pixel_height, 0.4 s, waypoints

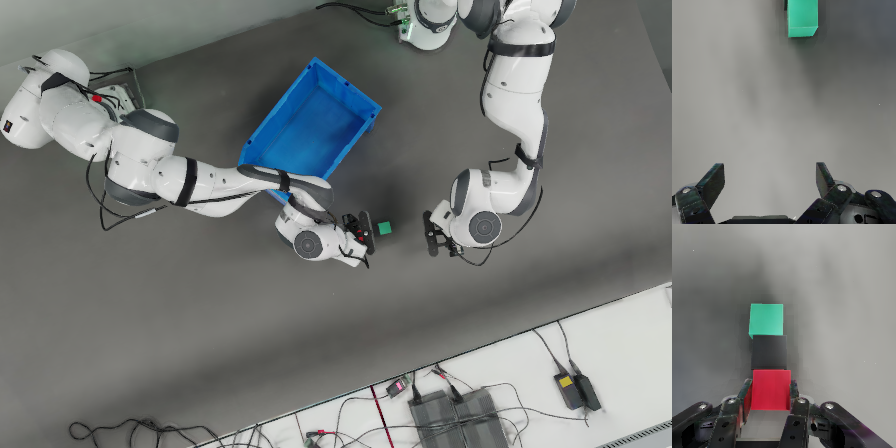R 79 1370 34, 41 91 9, 22 -1 -97, 35. L 324 1300 49, 1 100 1, -18 -1 98, 85. Camera 1403, 0 100 5, 100 0 0

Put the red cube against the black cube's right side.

R361235031501498501466 L446230103500500500501
